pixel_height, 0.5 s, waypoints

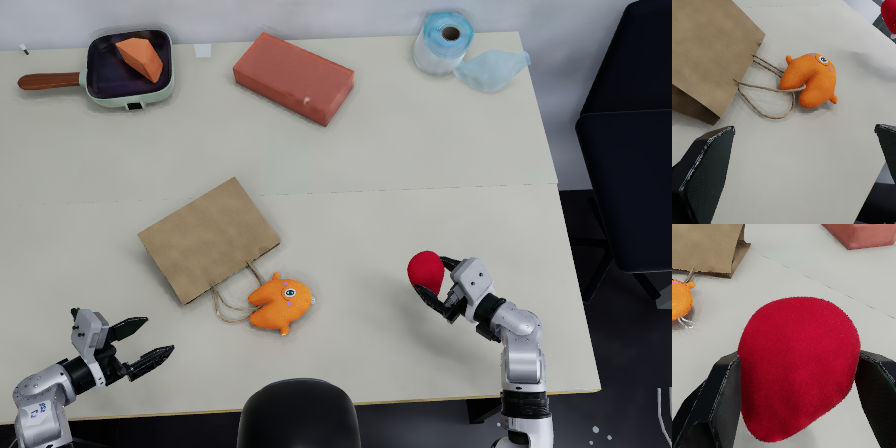R 148 873 335, -70 32 64, 68 1 74, 57. L -287 864 231, 73 35 58, 68 -41 -61, 82. Camera 983, -1 90 44, 100 1 0

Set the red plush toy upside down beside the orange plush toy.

R377275187552472544459 L226313177487535438500
